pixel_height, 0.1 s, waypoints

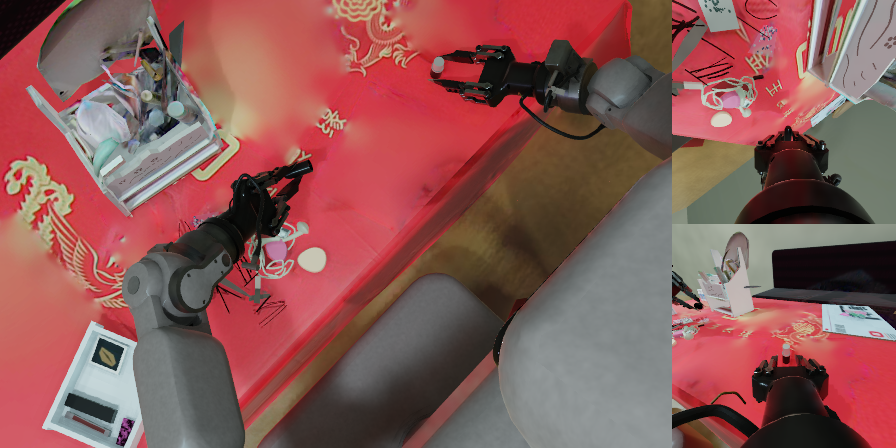R 163 1333 552, -81 49 32, 36 -1 93, 39. L -57 1258 365, 51 53 68, -41 -54 73, 18. Camera 1353, 0 98 22, 100 0 0

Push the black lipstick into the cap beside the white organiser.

R438069018499501501501 L297171095500500500482
